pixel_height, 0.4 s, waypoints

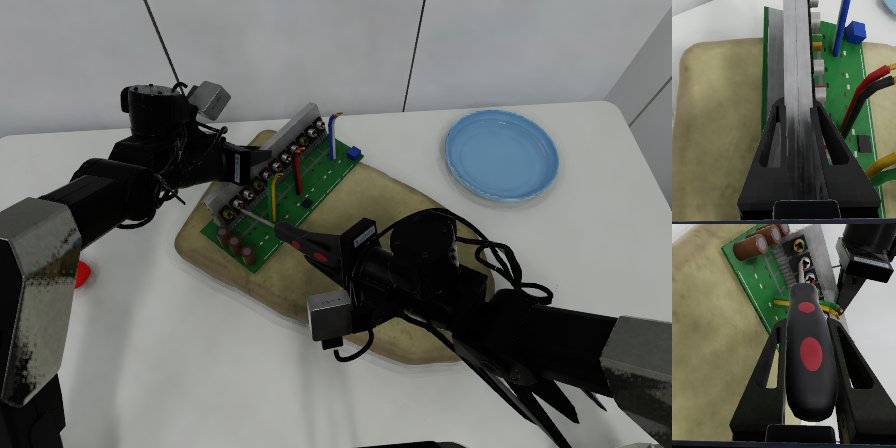R -28 494 234, -79 36 50, -7 -86 51, 26. L -113 540 417, 66 52 55, 75 -34 -57, 16. Camera 646, 0 88 48, 100 0 0

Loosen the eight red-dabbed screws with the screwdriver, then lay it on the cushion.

R315242150576464442474 L266157104496503500484
